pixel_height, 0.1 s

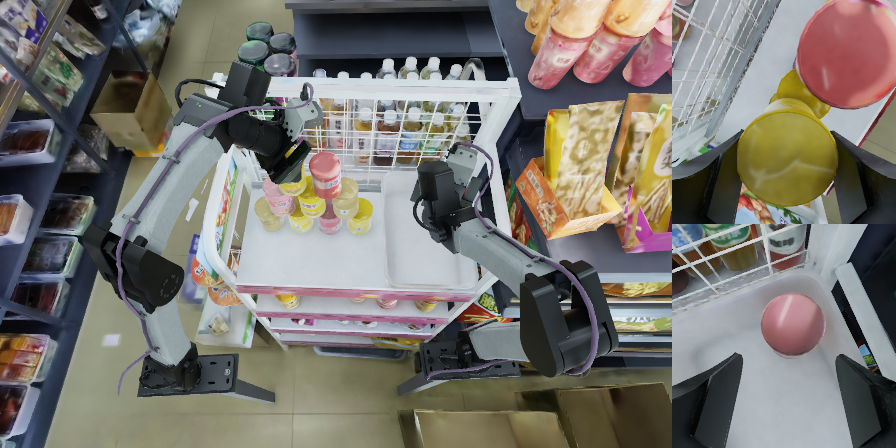R 245 764 480, 35 50 79, 91 0 -41, 77. L -103 638 473, 57 77 28, 44 1 -90, 63. Camera 896, -1 89 46, 100 1 0

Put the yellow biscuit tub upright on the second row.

R441188118502499501499 L292165258500500500490
